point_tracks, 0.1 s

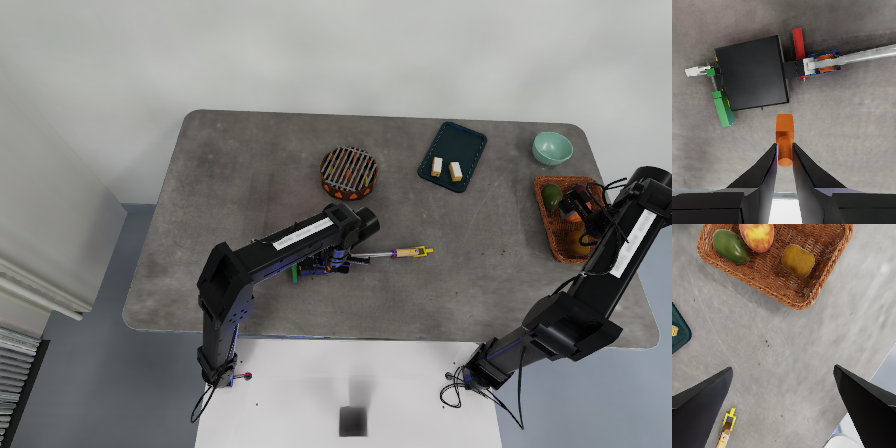R 534 24 827, 13 22 97, 45 85 -25, 87. L -18 109 934, -14 42 90, 99 15 8, 10. Camera 979, 2 -49 -87
0: (609.9, 222.8, 0.711)
1: (563.6, 214.3, 0.841)
2: (593.5, 256.2, 0.814)
10: (335.3, 251.0, 0.826)
11: (334.9, 268.8, 0.935)
12: (322.8, 267.1, 0.933)

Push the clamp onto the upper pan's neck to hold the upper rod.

0: (593.9, 210.5, 0.733)
1: (550.0, 204.7, 0.863)
2: (576.9, 246.3, 0.835)
10: (338.7, 251.6, 0.817)
11: (334.9, 263.0, 0.932)
12: (326.9, 261.8, 0.929)
